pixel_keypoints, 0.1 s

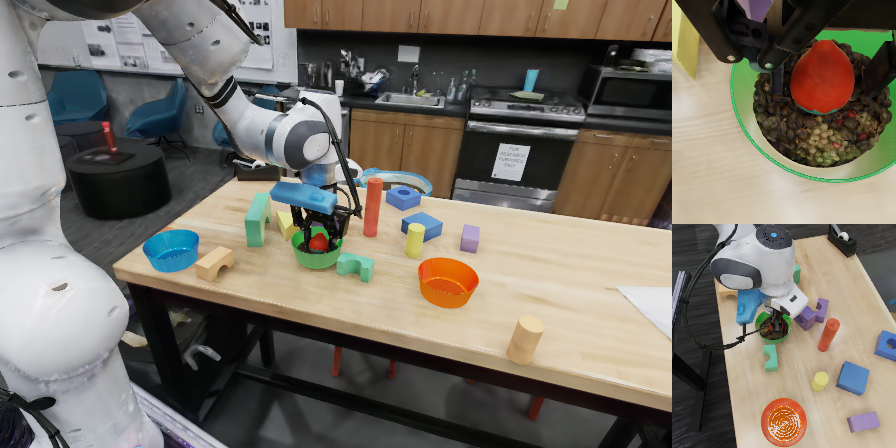R -38 47 856, -2 87 50, 89 24 -39, 62. Camera 505, 2 -86 -50

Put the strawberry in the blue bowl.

R483462498469524498497537501
